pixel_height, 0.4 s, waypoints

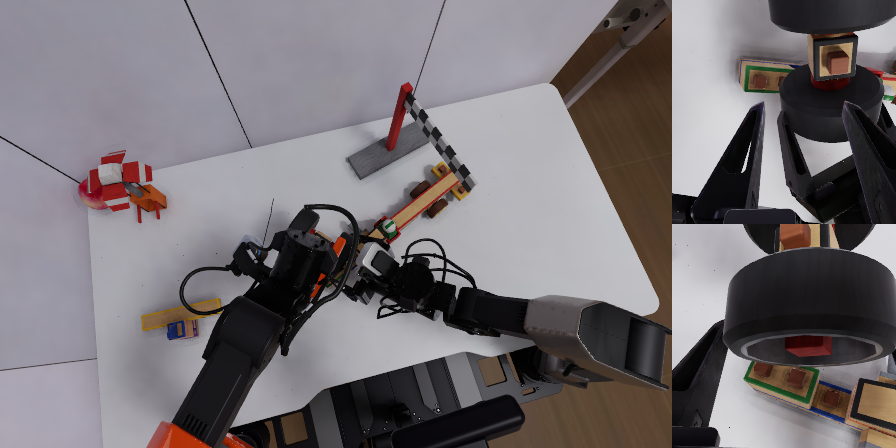R 9 686 133, -79 40 46, 52 5 85, 88. L -51 626 105, 11 89 45, 59 -42 69, 46. Camera 823, 0 96 28, 100 0 0

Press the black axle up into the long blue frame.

R360220152500517500483 L304275180519527510501
